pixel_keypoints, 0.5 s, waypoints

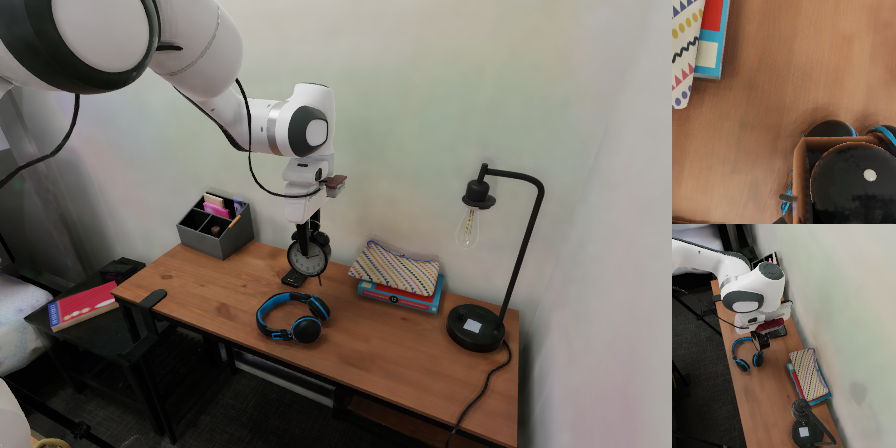R -60 48 823, -5 93 36, -26 34 -91, 49. Camera 643, -1 -86 -51

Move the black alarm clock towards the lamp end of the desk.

R521520402518594389517604434
